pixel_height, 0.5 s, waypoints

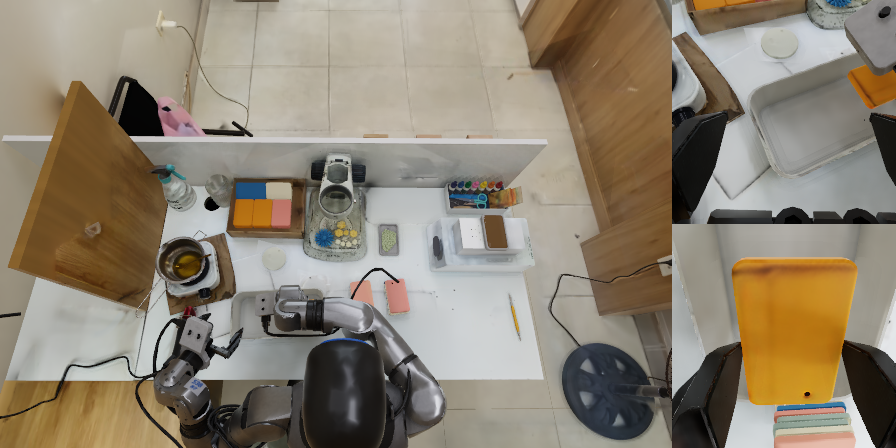R -86 944 137, 0 100 -1, -4 1 100, 55. L -244 853 93, 35 60 72, 92 -8 -38, 82. Camera 1037, 1 93 37, 100 -1 0

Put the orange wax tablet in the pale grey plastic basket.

R299313049501498500490 L224324185
